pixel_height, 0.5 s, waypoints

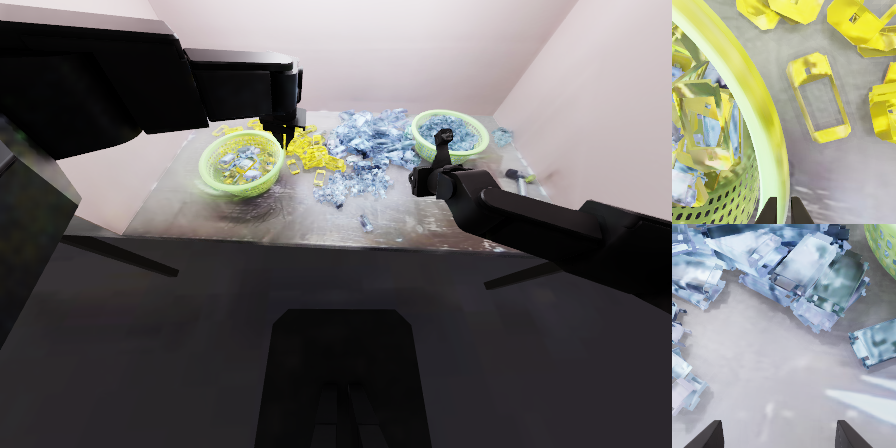R 225 379 361, -8 64 76, 99 -2 12, 45. L -141 339 439, -22 97 4, 97 22 5, 6. Base. Camera 441, 0 87 49, 100 0 0

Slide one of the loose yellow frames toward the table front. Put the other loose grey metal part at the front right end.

R429174051509506502514 L294144098496491505494 B500500498
